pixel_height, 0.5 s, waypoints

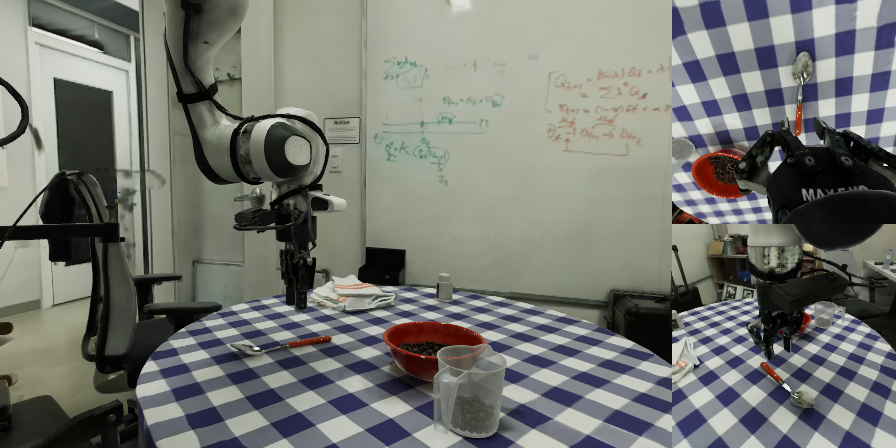R -73 207 729, -2 100 -2, -42 1 91, 47. Camera 294, 0 8 100, 100 0 0

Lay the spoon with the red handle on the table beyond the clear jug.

R300304082502502498499
